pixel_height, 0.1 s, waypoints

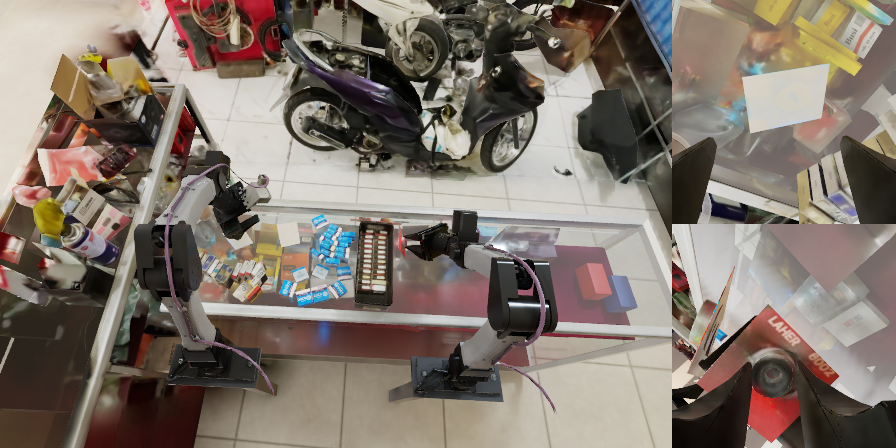R 233 959 458, -44 72 54, 23 67 -71, 30. L -284 920 492, 23 97 12, 45 0 -89, 87. Camera 1003, 1 88 47, 100 -1 0

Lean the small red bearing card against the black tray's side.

R406243038498498504470 L234224083500500501500
